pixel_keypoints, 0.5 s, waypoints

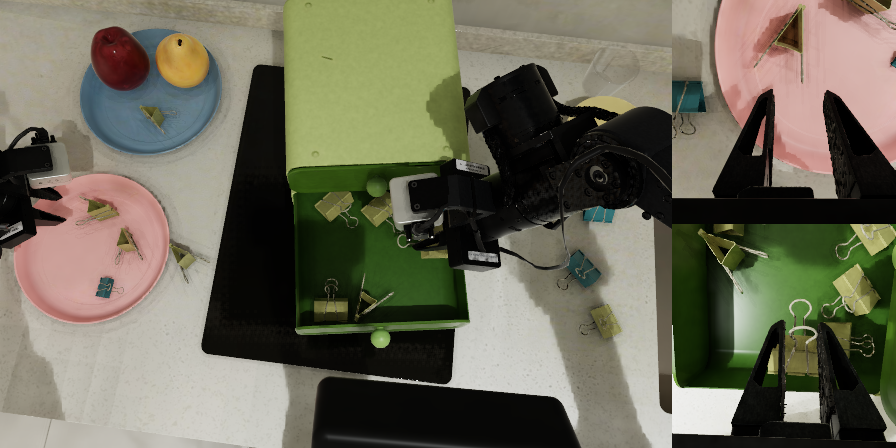R 95 11 606, -50 26 82, -4 -96 28, 18. L -357 -20 723, 31 16 94, 31 91 -26, 28. Camera 760, 0 -28 -96

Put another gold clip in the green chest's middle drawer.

R662491594587551582584514577 L164469563246522553238469554
